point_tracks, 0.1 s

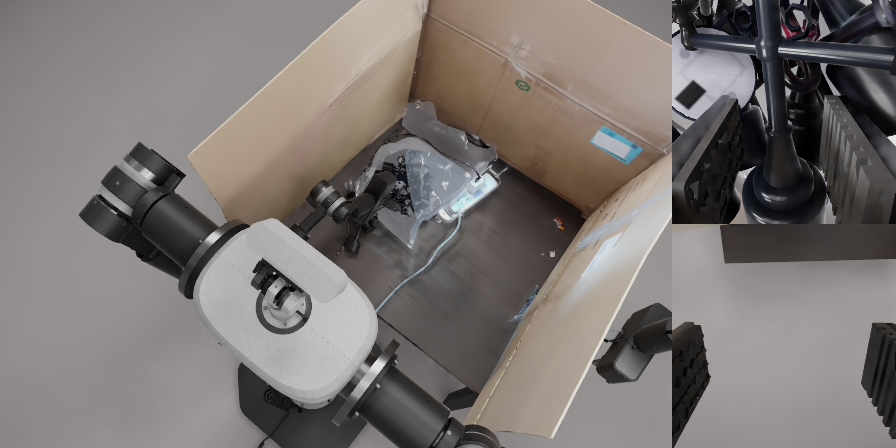R 521 245 1116, -1 34 94, 65 -71 27, 56. L 147 -95 1634, 46 -25 85, -46 75 47, 27. Camera 1559, 0 -34 -94
0: (639.8, 343.0, 1.003)
1: (597.6, 367.4, 1.106)
2: (618.5, 337.1, 1.126)
10: (371.0, 199.3, 1.532)
11: (384.4, 196.5, 1.645)
12: (392.9, 183.3, 1.622)

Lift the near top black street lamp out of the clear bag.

0: (639.9, 342.9, 1.003)
1: (597.6, 367.4, 1.106)
2: (618.6, 337.0, 1.126)
10: (370.7, 199.6, 1.533)
11: (383.8, 197.0, 1.647)
12: (392.5, 183.6, 1.624)
